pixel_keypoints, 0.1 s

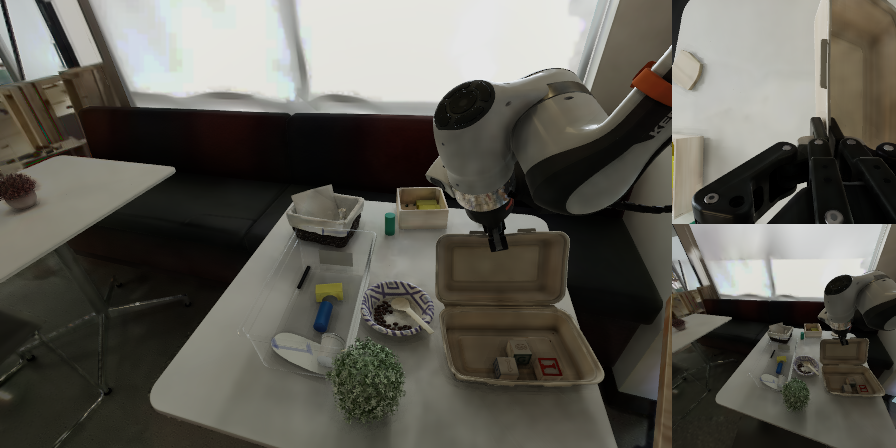R 304 24 662, 46 47 76, -3 86 -51, 6. Camera 589, -8 -82 -56

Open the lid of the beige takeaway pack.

R661494426664518447666534457
